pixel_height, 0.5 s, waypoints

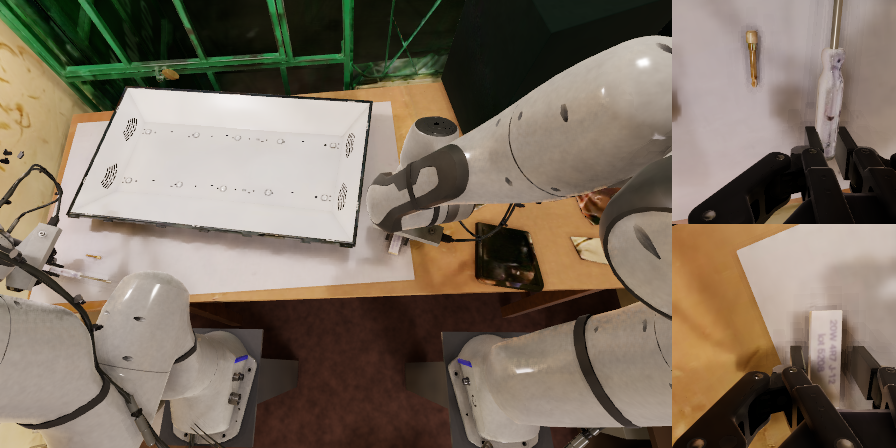R 118 810 290, -8 97 -22, -94 0 33, 42. L -715 796 213, -6 100 3, -21 2 -98, 18. Camera 833, -4 93 38, 100 4 0

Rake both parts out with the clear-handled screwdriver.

R397239015500500499458 L059271019498499501516
